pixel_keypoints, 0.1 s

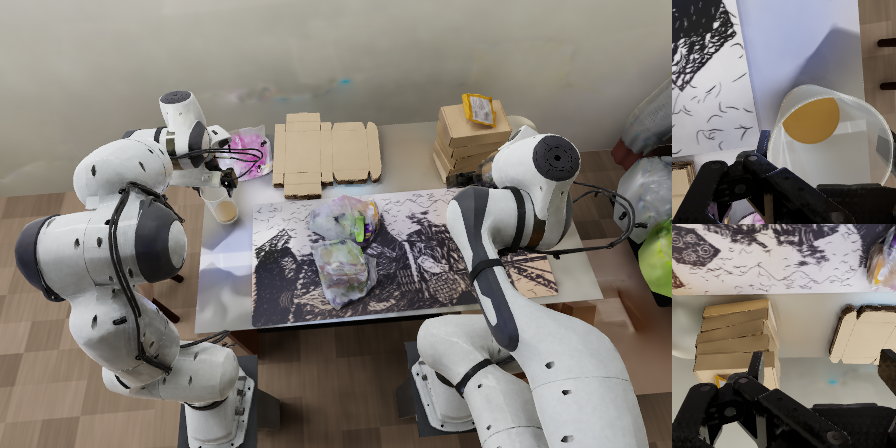R 310 -94 921, -1 0 100, -100 9 -1, 88. L -348 -86 1183, 2 58 82, -100 -3 4, 82. Camera 1165, -2 -46 -89

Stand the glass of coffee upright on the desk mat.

L370411497370455497392455498
